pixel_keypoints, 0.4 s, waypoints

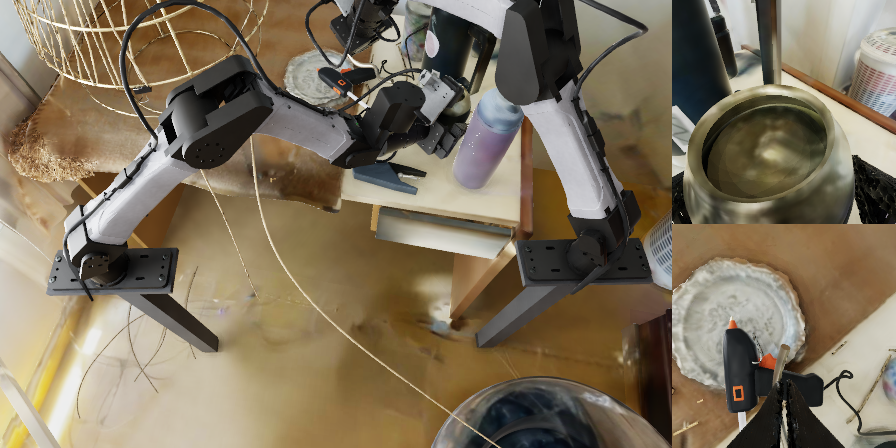R 32 -347 894, -18 8 98, 79 -58 20, 5. L 214 -210 868, 77 -37 53, 60 71 -37, 89. Camera 748, -2 -44 -90

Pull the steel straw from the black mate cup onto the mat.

R531186500512239501520231499 L548348434619353429578291435
